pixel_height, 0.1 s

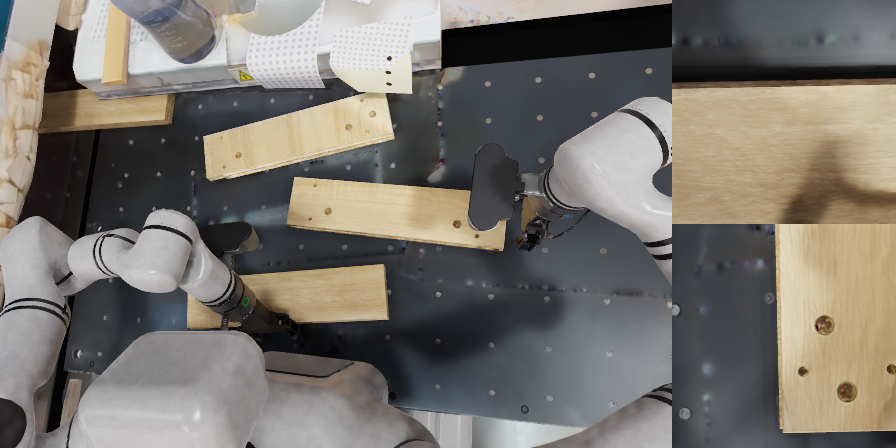R 112 702 137, -8 100 2, 16 0 99, 62. L -306 731 -39, 2 94 -34, 100 0 4, 62. Camera 751, -25 95 20, 97 26 0

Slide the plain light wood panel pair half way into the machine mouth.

R524220049500500500500 L275324019503502500500
